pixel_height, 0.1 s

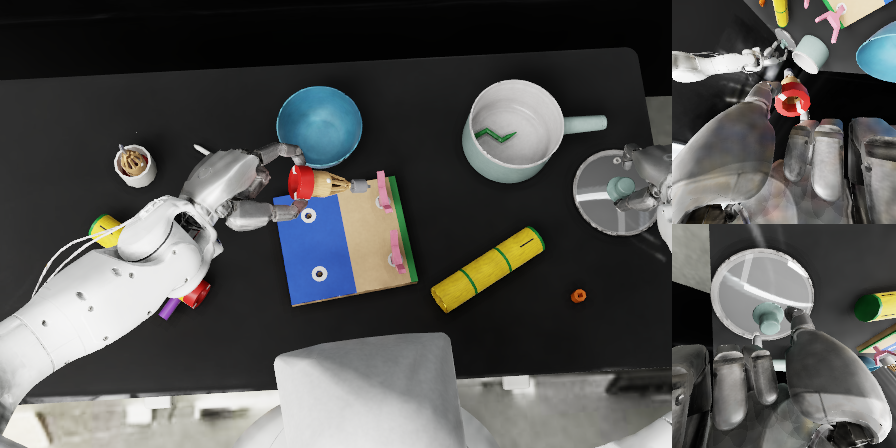R 496 1236 405, 0 100 1, -32 1 -95, 56, tips -62 -59 201, -59 -127 200, -30 -76 98, -10 -80 92, 9 -86 81. L -57 1023 337, 80 59 9, -8 -5 100, 45, tips -49 70 195, -50 126 196, -25 80 96, -5 82 91, 13 87 82. Camera 1283, 0 96 26, 100 0 0

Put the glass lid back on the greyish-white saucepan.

R628187043499499500462t506488498i506514498 L297186260500500500491t500500500i500500500m500500500
